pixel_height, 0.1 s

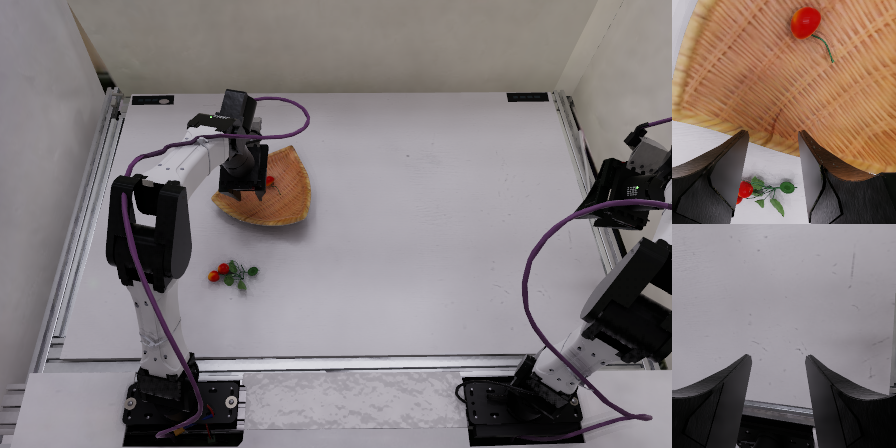R 459 782 480, -24 84 49, 93 35 -15, 45. L -189 886 601, 5 95 32, 100 -4 -4, 44. Camera 963, 0 86 51, 100 1 0

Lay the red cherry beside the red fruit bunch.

R590215181500500500501 L256180079499473499499
